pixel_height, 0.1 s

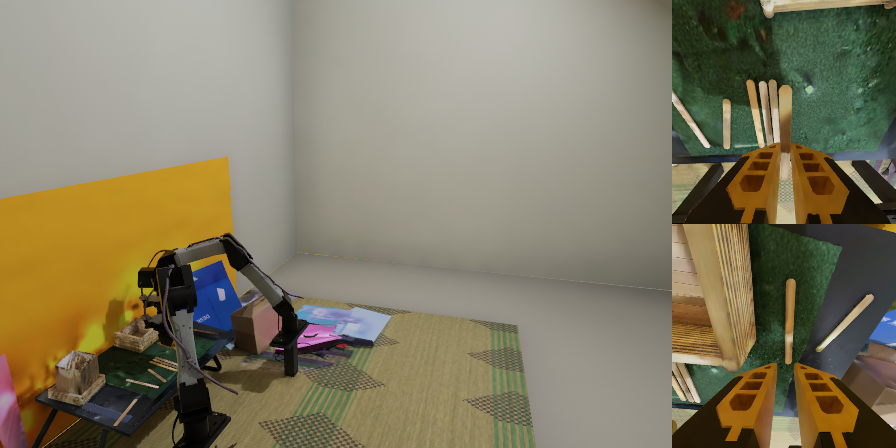R -630 772 1554, -9 99 8, 13 -7 99, 16. L -563 781 1387, -9 99 8, 33 -4 94, 8. Camera 855, 0 25 97, 100 0 0

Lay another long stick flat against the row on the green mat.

R168321077498499503501 L171346066500497503497
